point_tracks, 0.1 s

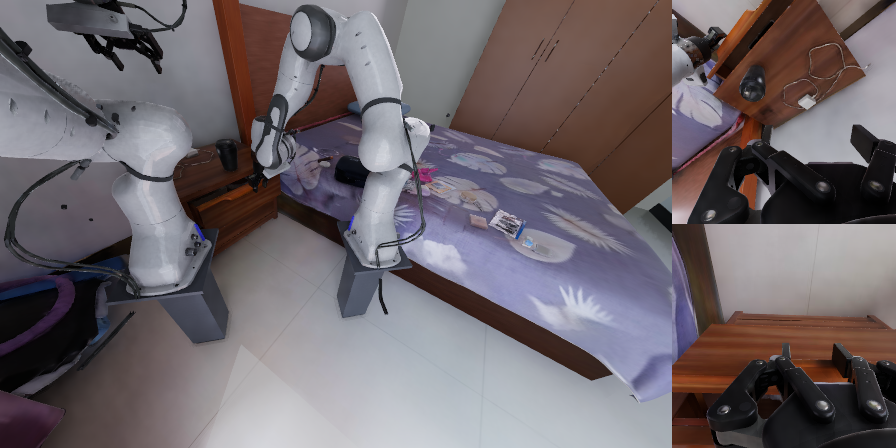R -372 -177 1043, -30 64 71, -51 52 -68, 55. L -560 -442 614, -20 33 92, -97 8 -24, 88. Camera 538, 12 -75 -65
0: (261.3, 167.6, 0.958)
1: (265.7, 184.9, 1.068)
2: (254.1, 191.0, 1.017)
10: (109.3, 20.3, 0.504)
11: (119.0, 69.0, 0.602)
12: (163.6, 72.5, 0.627)

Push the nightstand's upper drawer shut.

0: (255.7, 166.1, 0.969)
1: (259.4, 182.4, 1.081)
2: (247.5, 188.1, 1.031)
